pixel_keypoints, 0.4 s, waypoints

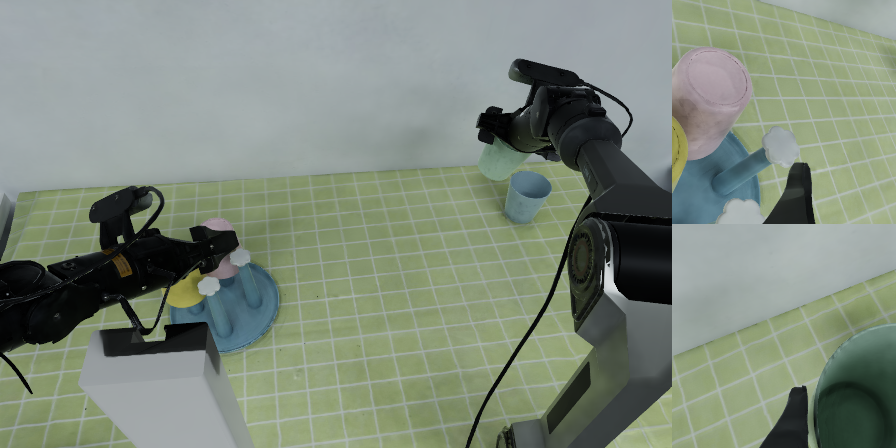R 285 -136 779, 10 -2 100, 96 28 -9, 74. L -164 28 629, 50 -19 84, 81 -23 -53, 69. Camera 727, 0 -65 -76

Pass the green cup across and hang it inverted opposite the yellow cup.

R664393421609376420657407443 L267643421378538373357593417
